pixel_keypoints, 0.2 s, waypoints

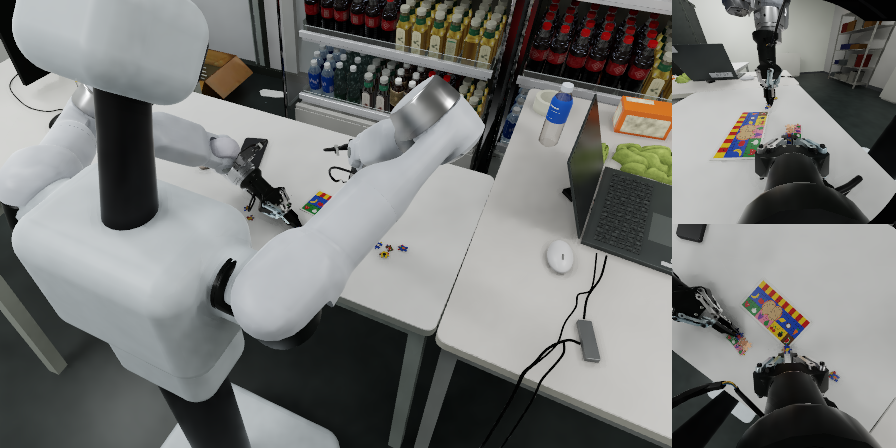R 46 13 1318, -9 62 78, 98 -6 17, 14. L -98 8 1353, 71 71 0, -58 58 -57, 8. Camera 978, 0 -70 -71

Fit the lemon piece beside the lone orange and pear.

R521474483512517488522521482 L432457500461508502466501498
